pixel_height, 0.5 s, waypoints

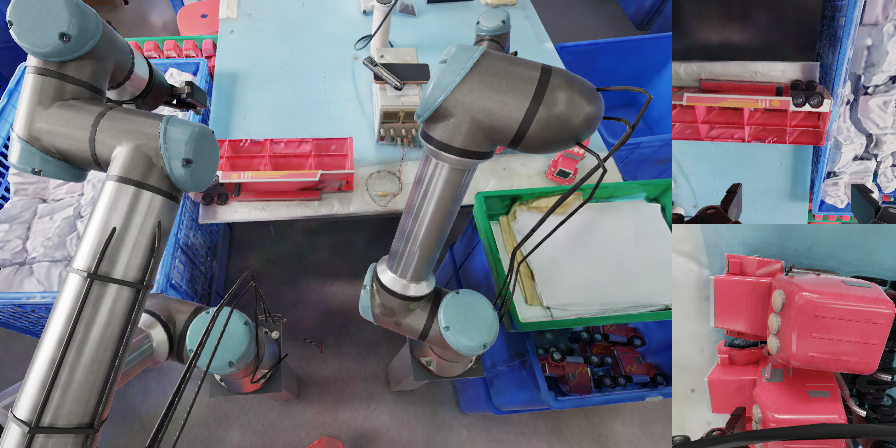R 454 843 811, 34 94 0, -1 0 100, 87. L -298 516 511, -3 88 48, -100 0 -6, 87. Camera 930, -1 88 47, 100 1 0

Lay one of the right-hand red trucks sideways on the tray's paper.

R494116084500500500497
